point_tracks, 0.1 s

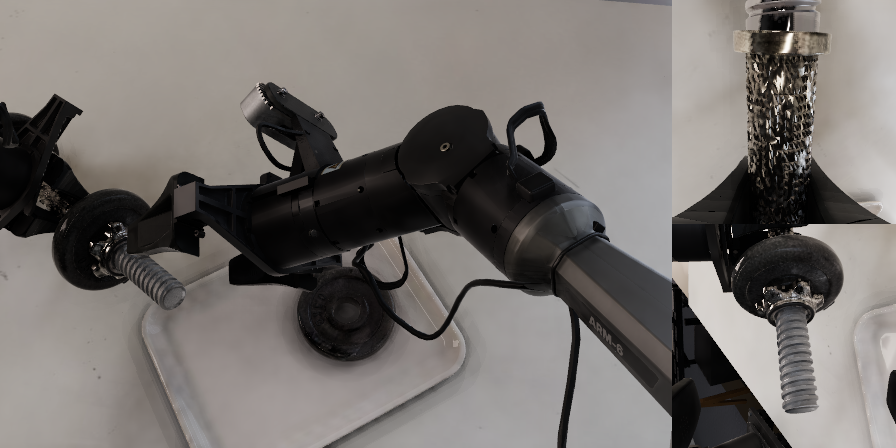R -107 22 551, -83 25 51, 56 26 79, 100. L -243 -13 671, 43 32 84, 54 -84 5, 23. Camera 647, 0 -48 -88
0: (325.1, 212.5, 0.490)
1: (135.9, 233.1, 0.504)
2: (248.2, 269.3, 0.598)
10: (-36.7, 158.2, 0.570)
11: (87.7, 190.6, 0.672)
12: (62.2, 229.1, 0.670)

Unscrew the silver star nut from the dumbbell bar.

10: (-36.4, 156.9, 0.570)
11: (80.7, 201.0, 0.672)
12: (68.6, 219.0, 0.670)
